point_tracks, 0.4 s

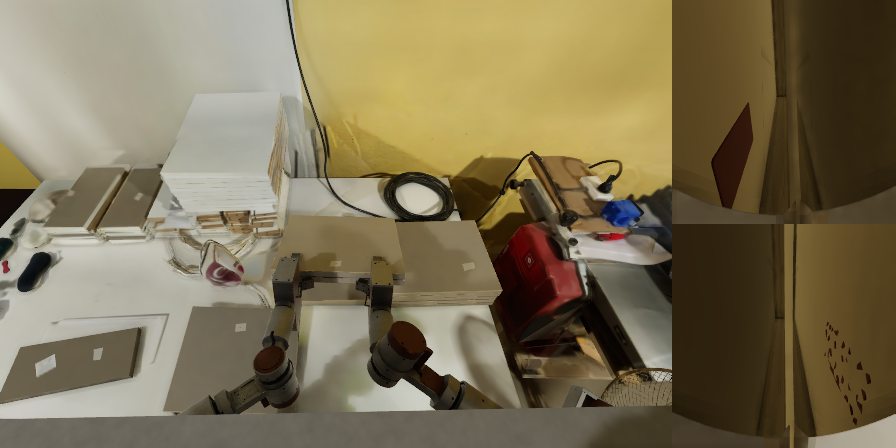R 107 113 835, 6 -50 86, 0 -86 -50, 38. L -105 106 847, 6 -51 86, 0 86 51, 38. Base. Head 0 50. Camera 976, -1 -65 -76
0: (379.6, 299.8, 0.732)
1: (376.4, 276.0, 0.850)
2: (377.9, 258.4, 0.821)
10: (288.1, 295.7, 0.744)
11: (297.1, 272.6, 0.862)
12: (295.7, 255.1, 0.832)
base: (0.000, 0.000, 0.000)
head: (0.000, 0.872)

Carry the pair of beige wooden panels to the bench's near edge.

0: (379.6, 299.8, 0.732)
1: (376.9, 270.4, 0.840)
2: (377.4, 264.3, 0.830)
10: (288.1, 295.6, 0.744)
11: (296.7, 267.0, 0.852)
12: (296.2, 260.8, 0.842)
base: (-0.020, -0.005, 0.000)
head: (0.000, 0.870)
